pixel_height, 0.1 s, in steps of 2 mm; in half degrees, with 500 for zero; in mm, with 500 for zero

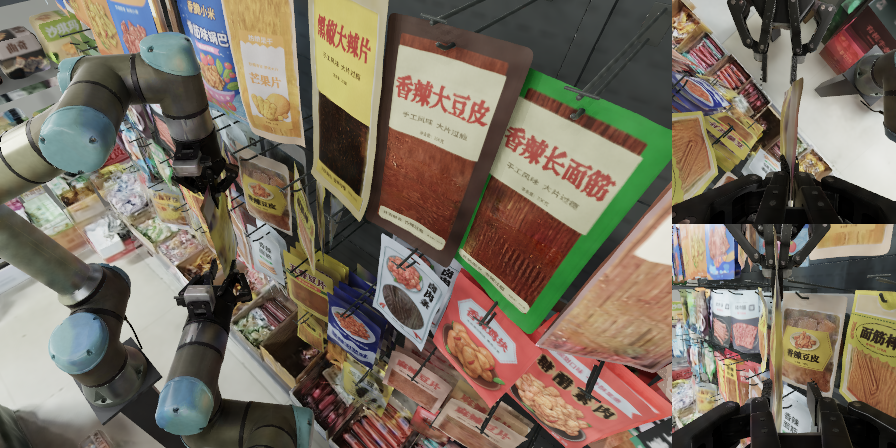R -227 649 476, -4 19 98, 100 -1 4, 35. L -249 554 577, 0 100 0, -100 0 -7, 2. Camera 1816, 0 73 68, 100 -1 0

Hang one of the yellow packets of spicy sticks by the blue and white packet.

R247277576504510501520 L190186645500474500498
